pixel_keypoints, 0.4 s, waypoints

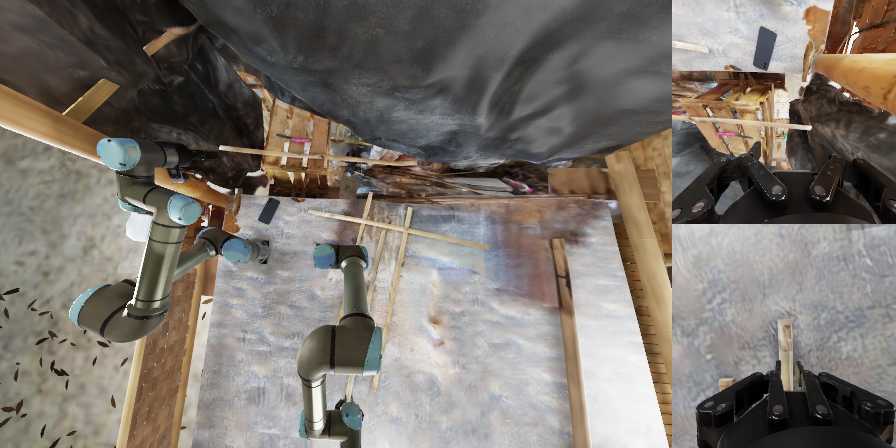R 61 860 923, 3 15 99, -97 -23 7, 26. L -519 -276 750, 5 -34 94, -100 -4 4, 88. Camera 1103, -3 -15 -99

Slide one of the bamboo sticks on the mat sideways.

R525790461530760465515754467
